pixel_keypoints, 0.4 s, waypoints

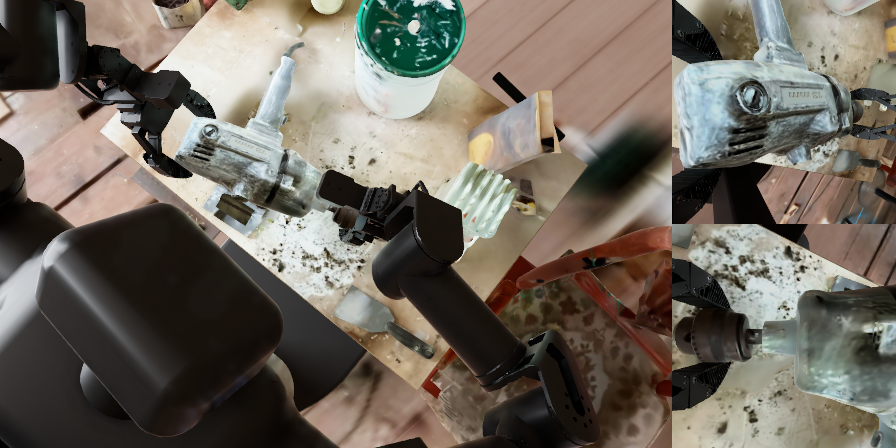R 30 -13 974, -32 2 95, 34 -93 14, 56. L -244 -132 909, 45 43 78, -35 89 -29, 98. Camera 1017, 0 -13 -99

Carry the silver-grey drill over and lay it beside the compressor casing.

R578604472546601479554576473 L370412480400495488421442474
